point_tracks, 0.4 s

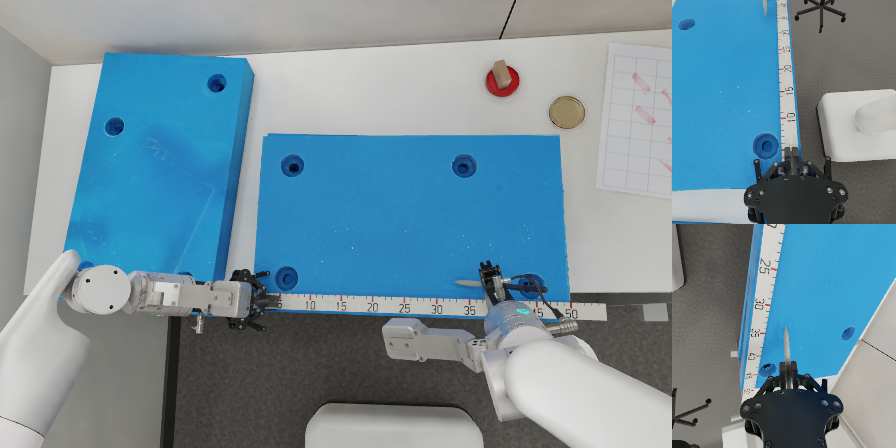R 213 88 658, 14 -17 98, -27 -95 -13, 8. L -104 122 750, 77 15 62, -4 98 -19, 3. Camera 894, -11 -19 -98
0: (507.4, 319.1, 0.541)
1: (491.4, 296.7, 0.660)
2: (486.8, 278.1, 0.656)
10: (198.7, 297.1, 0.675)
11: (270.0, 308.6, 0.748)
12: (270.9, 294.1, 0.753)

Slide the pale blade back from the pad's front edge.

0: (549.5, 312.7, 0.542)
1: (519.4, 287.7, 0.662)
2: (518.9, 274.0, 0.658)
10: (213.4, 297.6, 0.668)
11: (283.3, 321.6, 0.737)
12: (285.5, 281.6, 0.749)
